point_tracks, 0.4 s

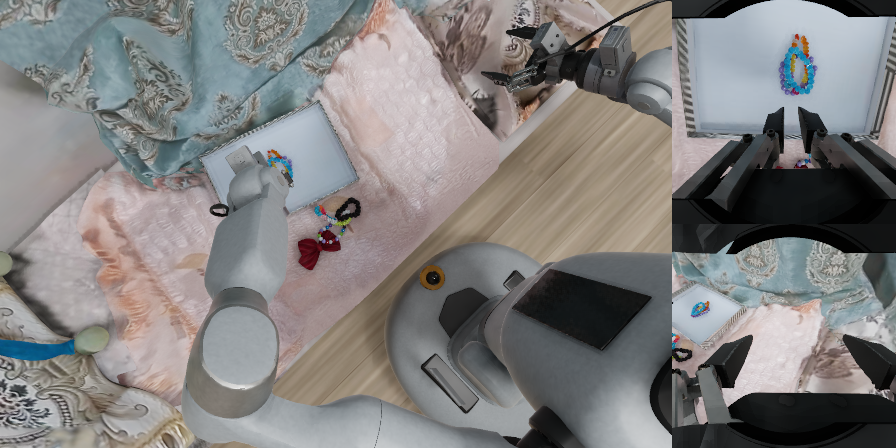R 314 -341 911, -70 -38 60, 53 -84 9, 98. L -134 -89 1060, 0 -14 99, 85 -53 -7, 18. Camera 1143, 0 -12 -99
0: (553.7, 62.8, 0.839)
1: (479.0, 76.8, 0.905)
2: (508.8, 28.6, 0.916)
10: (270.8, 189.1, 0.941)
11: (284.9, 181.3, 1.059)
12: (271.1, 190.1, 1.062)

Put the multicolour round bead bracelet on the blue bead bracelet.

10: (297.1, 211.9, 0.940)
11: (305.1, 203.1, 1.059)
12: (292.4, 213.3, 1.060)
